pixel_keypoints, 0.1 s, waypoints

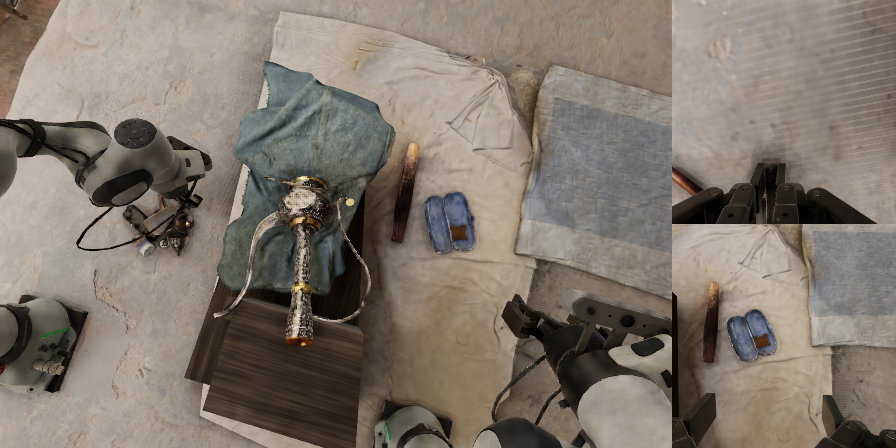R 332 133 640, 14 -28 95, 96 26 -6, 87. L -398 -56 1056, -8 32 95, 89 45 -8, 14. Camera 1045, 0 -17 -99

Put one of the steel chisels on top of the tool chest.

L337440501354471501348465500
